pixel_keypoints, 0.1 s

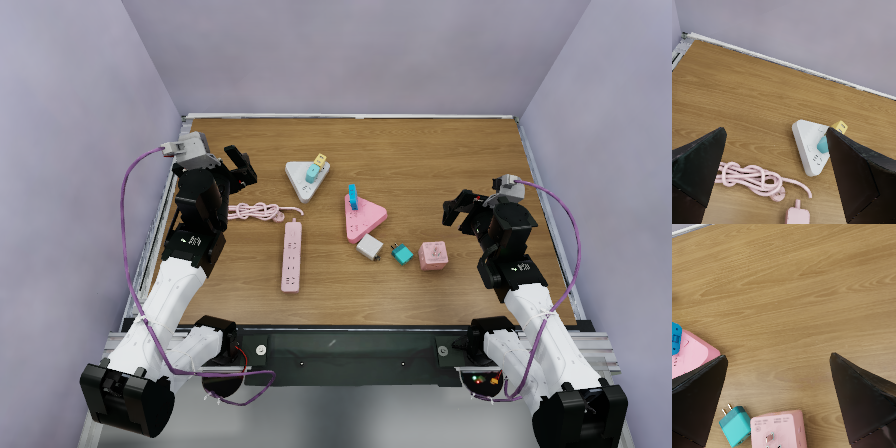R 307 -43 887, -6 -69 72, 96 16 22, 82. L -239 -137 804, -11 -83 55, 95 -25 -18, 82. Camera 940, 0 -48 -88

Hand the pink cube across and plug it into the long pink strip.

R637550503600498520639505509
